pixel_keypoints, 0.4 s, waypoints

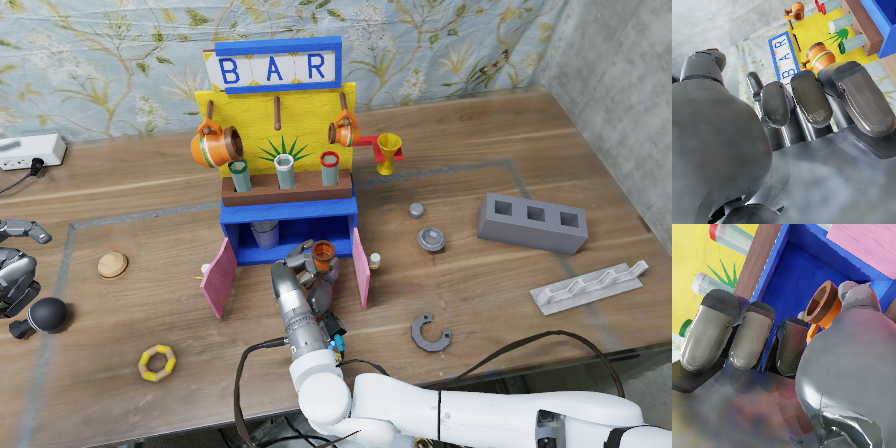R -24 55 818, 55 -67 49, 81 58 -10, 41, tips -56 -135 236, -56 -190 238, -22 -139 139, -2 -145 133, 13 -153 127. L -319 29 461, 97 -22 -7, -9 -62 78, 27, tips -52 152 217, -52 189 218, -21 150 135, -3 156 125, 14 163 110. Camera 793, 0 -58 -82

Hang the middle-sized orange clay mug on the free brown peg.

R434553344476493390482507399r500500500 L119577500213518504191566496t500500500i500499500r500500500l500500500
